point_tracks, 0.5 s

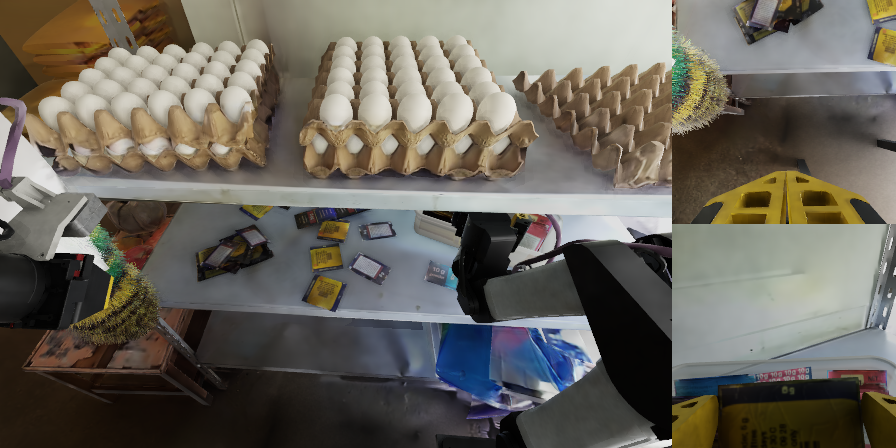R 314 -32 605, 53 -59 62, 85 35 -39, 72. L -274 78 349, 7 25 96, 100 2 -8, 0. Camera 598, -4 -68 -73
0: (479.5, 245.6, 0.531)
1: (470.0, 200.3, 0.623)
2: (518.9, 215.7, 0.587)
10: (-32.5, 286.3, 0.233)
11: (105.5, 292.4, 0.348)
12: (89.2, 291.7, 0.350)

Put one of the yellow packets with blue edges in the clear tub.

0: (480.5, 233.5, 0.551)
1: (469.7, 194.3, 0.648)
2: (514.0, 206.9, 0.615)
10: (-31.9, 286.3, 0.233)
11: (105.8, 292.4, 0.348)
12: (89.6, 291.7, 0.350)
